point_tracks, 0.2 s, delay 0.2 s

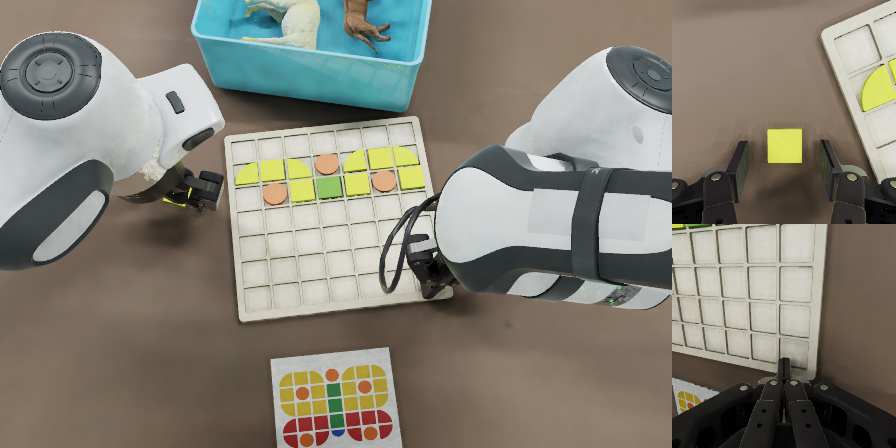R 94 61 915, -37 46 81, 92 5 39, 0. L -170 -30 969, 8 21 97, 96 24 -13, 54. Camera 860, 0 -46 -89
0: (491.5, 230.1, 0.818)
1: (421.7, 285.1, 0.911)
2: (439.8, 285.6, 0.918)
10: (141.9, 163.7, 0.853)
11: (207.4, 203.8, 0.965)
12: (140.9, 187.0, 0.974)

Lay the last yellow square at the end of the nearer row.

0: (495.4, 244.3, 0.821)
1: (425.9, 298.5, 0.914)
2: (443.8, 299.0, 0.922)
10: (141.9, 161.3, 0.851)
11: (182.7, 195.8, 0.966)
12: (164.8, 191.1, 0.969)
